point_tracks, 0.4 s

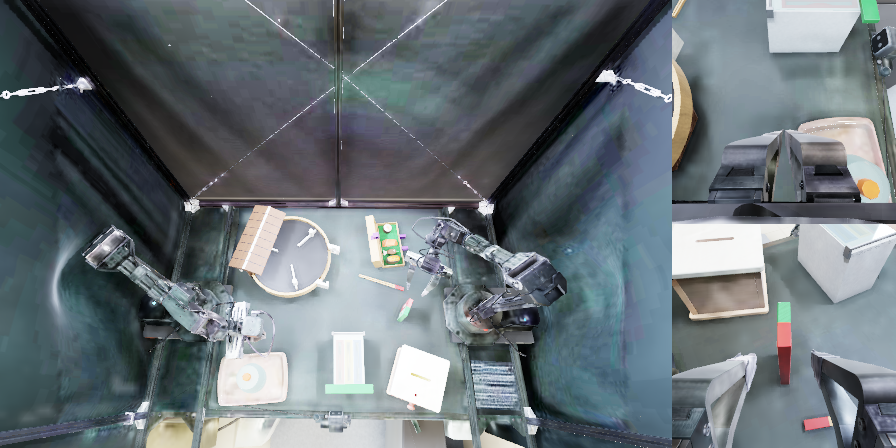R 256 210 1104, -35 91 22, -90 -40 20, 42. L -216 326 1014, 58 38 72, -3 89 -45, 0. Camera 1245, 0 -42 -91
0: (431.7, 256.4, 1.077)
1: (425.3, 294.0, 1.098)
2: (407.1, 285.7, 1.110)
10: (229.6, 328.5, 0.928)
11: (261.9, 338.8, 1.010)
12: (262.8, 331.7, 1.019)

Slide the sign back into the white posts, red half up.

0: (431.7, 256.4, 1.077)
1: (425.3, 294.0, 1.098)
2: (407.0, 285.7, 1.110)
10: (228.4, 328.6, 0.924)
11: (261.3, 338.0, 1.007)
12: (262.1, 330.9, 1.015)
